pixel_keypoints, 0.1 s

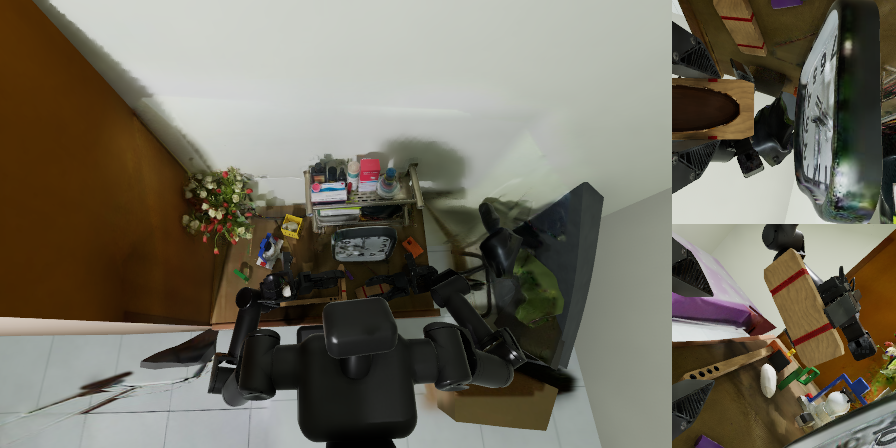R 120 260 1207, -97 23 11, -2 -51 86, 74. L 16 199 1153, 94 -8 34, 24 -56 -79, 54. Camera 1344, 0 -33 -94

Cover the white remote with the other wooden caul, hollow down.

R562583498535615513531582510 L473587500506578514503583486
